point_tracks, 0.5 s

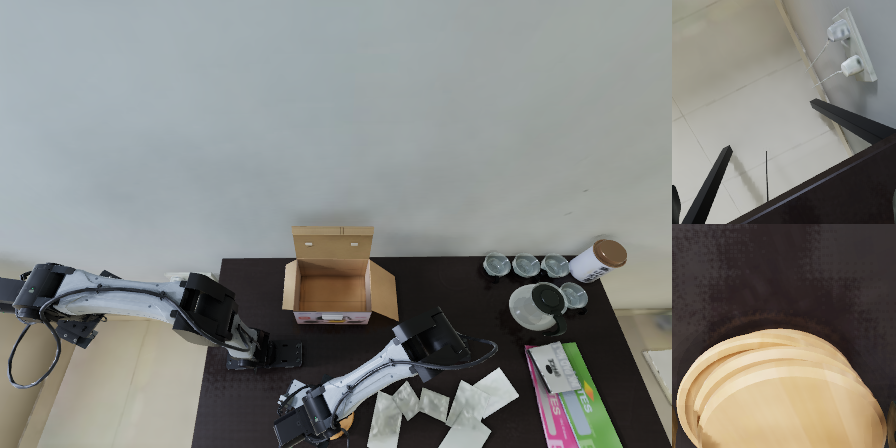R -26 464 838, -1 50 87, 39 -80 46, 97. L -508 191 749, -21 31 93, 43 -82 37, 98. Camera 1001, 1 -50 -86
0: (324.4, 410.1, 0.734)
1: (315.7, 436.9, 0.811)
2: (334.7, 386.9, 0.865)
10: (80.7, 305.4, 0.638)
11: (124.7, 286.2, 0.771)
12: (88.6, 335.1, 0.728)

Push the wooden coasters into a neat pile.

0: (321.1, 414.7, 0.687)
1: (307.6, 439.2, 0.768)
2: (338.3, 392.5, 0.815)
10: (80.9, 305.3, 0.638)
11: (124.9, 286.1, 0.772)
12: (88.7, 335.0, 0.728)
